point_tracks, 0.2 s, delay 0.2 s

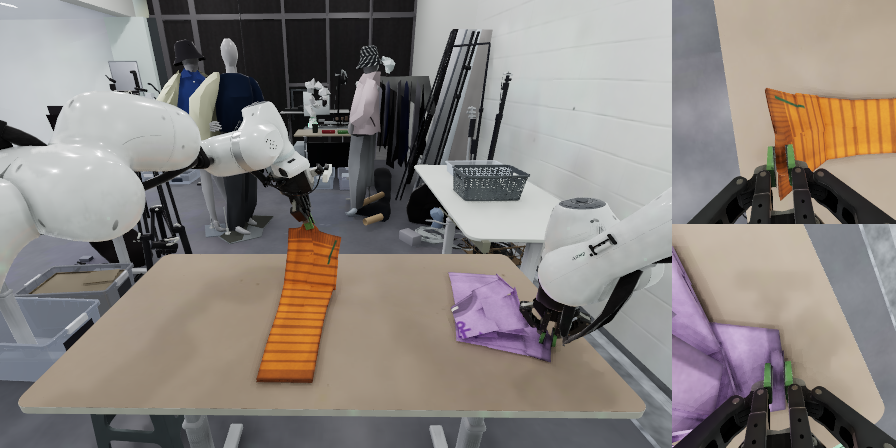R 485 261 750, 13 87 48, 87 13 -47, 12. L -77 -2 945, 33 81 48, -8 53 -85, 12. Camera 563, -1 -92 -40
0: (558.4, 298.4, 0.692)
1: (540.1, 336.1, 0.757)
2: (556.4, 340.2, 0.742)
10: (293.0, 187.0, 0.888)
11: (308.5, 226.1, 0.932)
12: (310.1, 220.3, 0.959)

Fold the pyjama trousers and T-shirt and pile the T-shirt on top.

0: (558.3, 298.4, 0.692)
1: (543.0, 336.9, 0.755)
2: (553.4, 339.4, 0.745)
10: (283.6, 172.8, 0.776)
11: (302.0, 216.6, 0.827)
12: (303.2, 212.6, 0.844)
